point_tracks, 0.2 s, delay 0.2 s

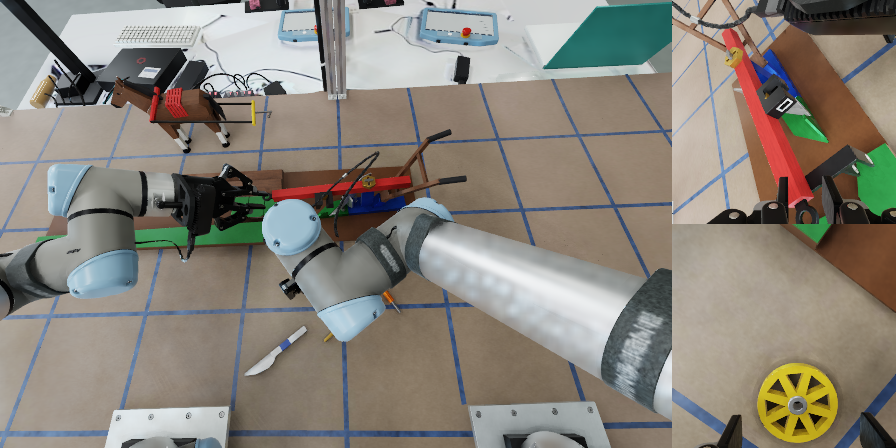R -46 127 654, 5 40 91, 78 -59 22, 80. L -167 -53 620, 72 -1 70, -26 92 28, 27. Camera 696, -5 -41 -91
0: (309.4, 264.3, 0.545)
1: (298.9, 292.2, 0.643)
2: (333.2, 265.1, 0.665)
10: (203.2, 196.7, 0.536)
11: (258.2, 210.0, 0.626)
12: (262.2, 189.8, 0.613)

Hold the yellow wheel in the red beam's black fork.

0: (309.6, 265.4, 0.549)
1: (299.4, 293.0, 0.647)
2: (333.4, 266.1, 0.669)
